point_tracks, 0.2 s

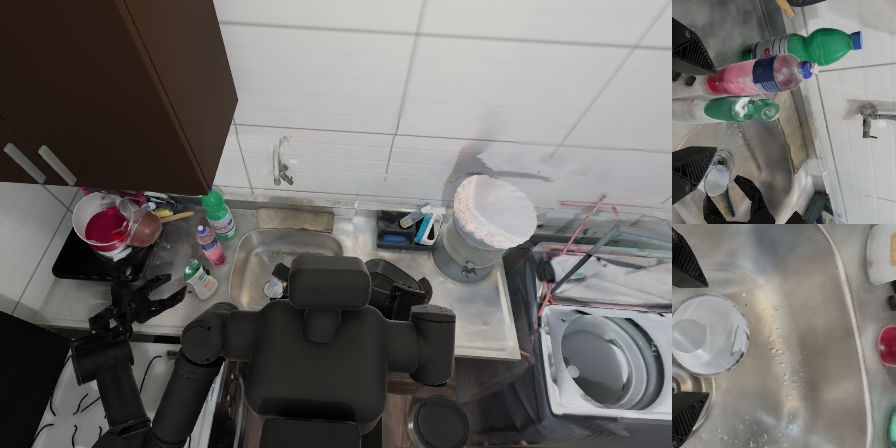R -227 250 1425, -62 17 77, 37 -80 48, 89. L -502 187 1172, 49 -38 79, 83 49 -28, 66. Camera 1452, 2 -52 -85
0: (293.5, 287.8, 1.333)
1: (270.5, 301.6, 1.400)
2: (283.2, 276.8, 1.451)
10: (143.7, 303.9, 1.077)
11: (187.4, 290.4, 1.160)
12: (168.2, 276.0, 1.184)

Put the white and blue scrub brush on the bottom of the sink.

0: (293.1, 289.2, 1.324)
1: (269.6, 302.1, 1.391)
2: (283.6, 277.6, 1.444)
10: (143.7, 303.9, 1.077)
11: (187.4, 290.5, 1.160)
12: (168.2, 276.0, 1.184)
